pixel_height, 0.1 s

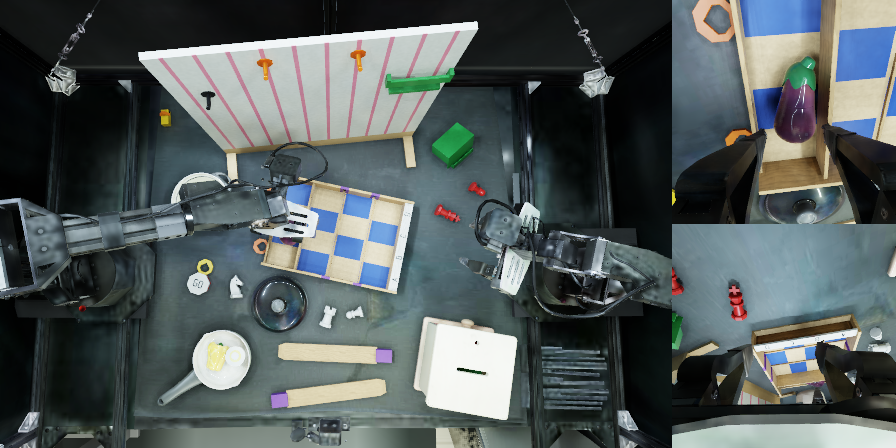R 263 723 40, -54 83 15, -37 -8 -93, 59. L -92 793 74, 9 100 -2, 97 -9 -21, 41. Camera 855, 1 99 11, 100 -1 0

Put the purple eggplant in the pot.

R474244132 L285229060497500483501
